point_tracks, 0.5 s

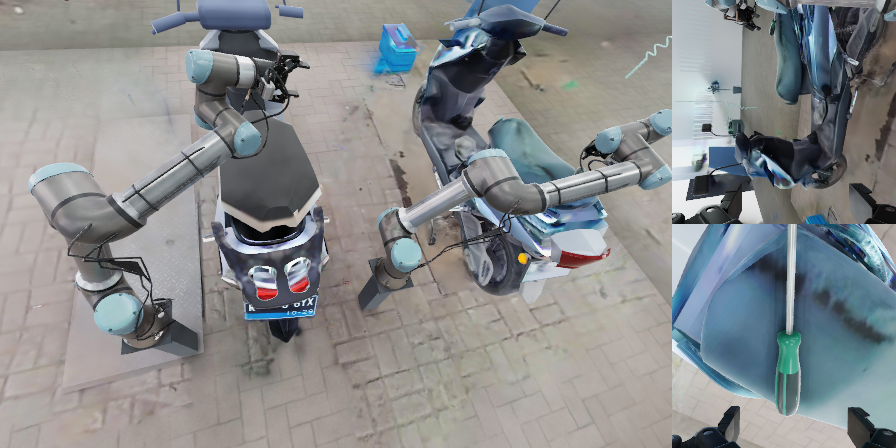R 1036 -238 1186, 15 22 96, -72 -64 26, 88. L -100 -436 899, 77 -19 61, -41 59 70, 87. Camera 1728, 13 -49 -86
0: (617.8, 150.8, 1.070)
1: (607.5, 172.5, 1.172)
2: (582.1, 156.7, 1.199)
10: (267.2, 75.6, 0.826)
11: (297.4, 96.1, 0.937)
12: (309.3, 63.4, 0.862)

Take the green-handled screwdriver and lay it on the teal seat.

0: (617.8, 151.4, 1.071)
1: (607.3, 173.2, 1.173)
2: (582.0, 157.3, 1.201)
10: (267.2, 75.6, 0.826)
11: (297.4, 96.1, 0.937)
12: (309.4, 63.4, 0.862)
